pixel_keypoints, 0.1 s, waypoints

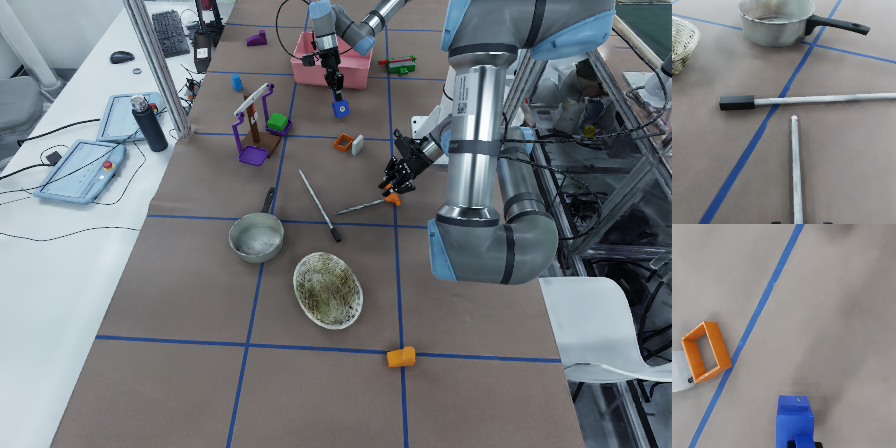R 7 -485 1514, 21 86 46, -40 -36 84, 13. L 154 -109 1255, -66 59 46, -32 -78 54, 30. Camera 1015, 0 -59 -81

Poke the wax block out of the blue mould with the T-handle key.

R495262500502312504501310496 L563428520534457517538471521
